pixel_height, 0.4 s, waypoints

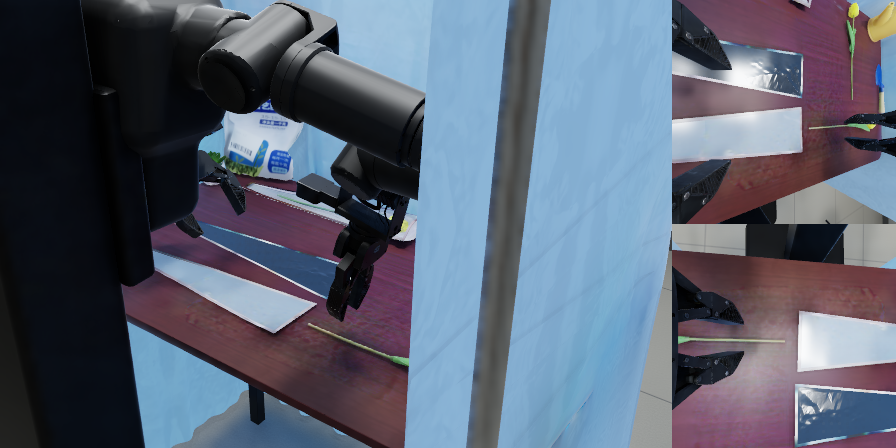R 17 758 1141, -20 97 13, 57 1 82, 39. L -202 740 1354, 51 77 -38, -61 0 -80, 108. Camera 831, 0 47 88, 100 0 0

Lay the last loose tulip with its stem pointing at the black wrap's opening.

R374299071478459486501 L226233091
